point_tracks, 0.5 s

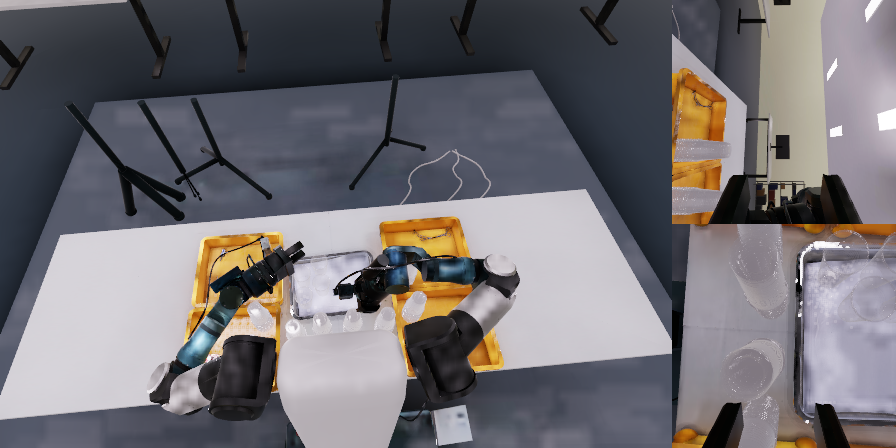R 76 249 1138, -36 53 77, -13 -84 52, 48. L -114 82 1091, 78 -54 31, -2 -52 -85, 48. Camera 1334, -2 -52 -85
0: (375.7, 286.2, 1.046)
1: (361.0, 311.0, 1.120)
2: (357.6, 291.0, 1.156)
10: (267.0, 272.9, 1.054)
11: (298.2, 245.2, 1.062)
12: (300.7, 255.2, 1.120)

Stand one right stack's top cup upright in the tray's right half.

0: (376.6, 286.9, 1.044)
1: (364.3, 313.1, 1.117)
2: (358.3, 293.3, 1.152)
10: (267.0, 273.0, 1.054)
11: (298.2, 245.1, 1.062)
12: (300.7, 255.2, 1.120)
